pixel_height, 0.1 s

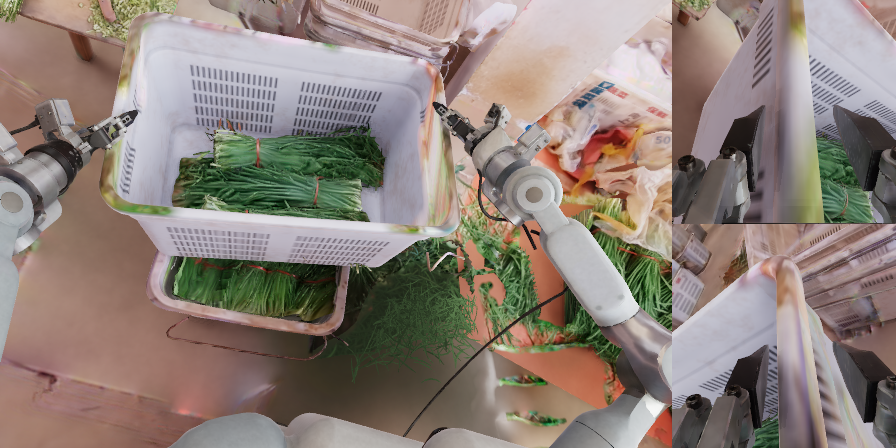R 403 712 573, -28 45 85, 82 57 -2, 44. L -217 717 457, 32 45 84, 78 -63 4, 44. Camera 1411, 21 91 36, 97 -23 0

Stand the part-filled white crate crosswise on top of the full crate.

R446110706501501501533 L118118698500498500532
